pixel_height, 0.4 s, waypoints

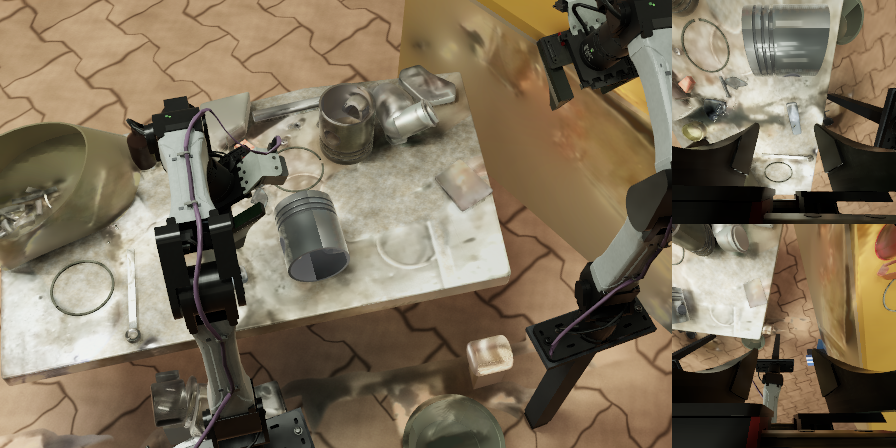R 393 960 881, -15 90 42, 93 -1 36, 87. L -160 1118 741, 49 87 10, 24 -2 -97, 87. Camera 1273, 1 84 55, 100 -1 0

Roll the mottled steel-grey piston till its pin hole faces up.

R556113262505495501500 L267220135500500501500
